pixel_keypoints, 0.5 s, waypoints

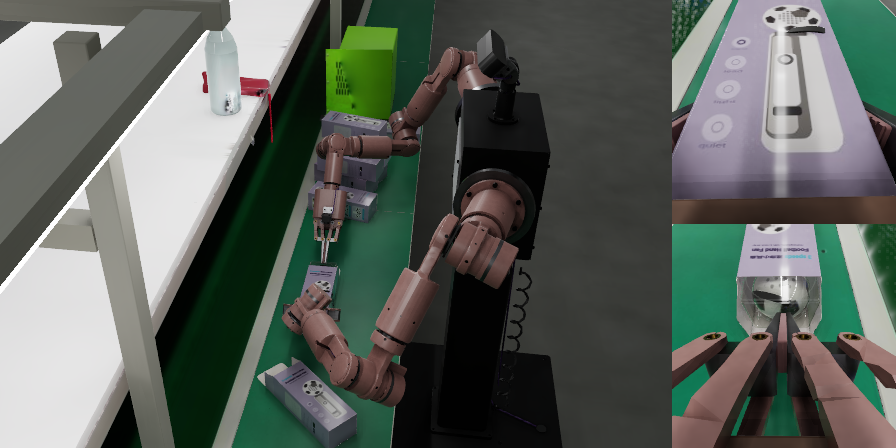R -32 94 2052, -10 98 -18, -99 -8 12, 0. L -53 220 1917, 11 3 99, 99 8 -11, 78. Camera 1291, 0 -83 -56

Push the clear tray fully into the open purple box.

R493488495493554498483552499 L472637499497631499463626499
